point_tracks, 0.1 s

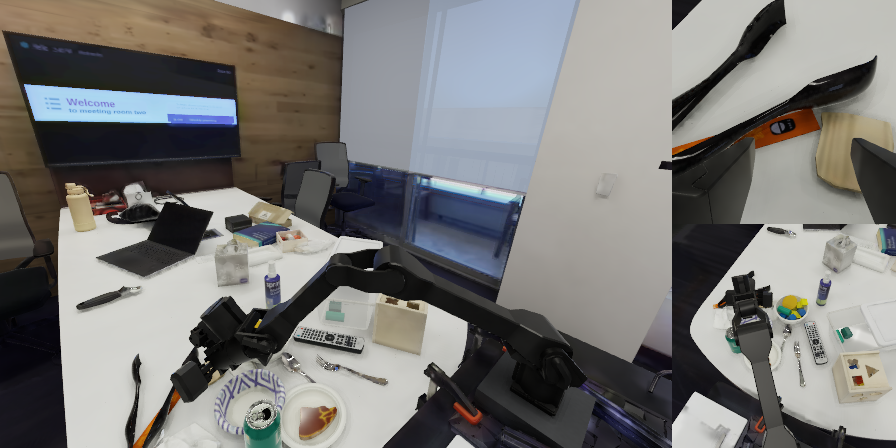R -299 313 633, -75 45 48, 42 -25 87, 47. Camera 612, 4 -94 -34
0: (232.8, 351.7, 0.575)
1: (188.9, 374.9, 0.604)
2: (213.9, 354.4, 0.662)

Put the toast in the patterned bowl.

0: (226.5, 357.3, 0.591)
1: (183.7, 379.6, 0.619)
2: (208.4, 359.2, 0.678)
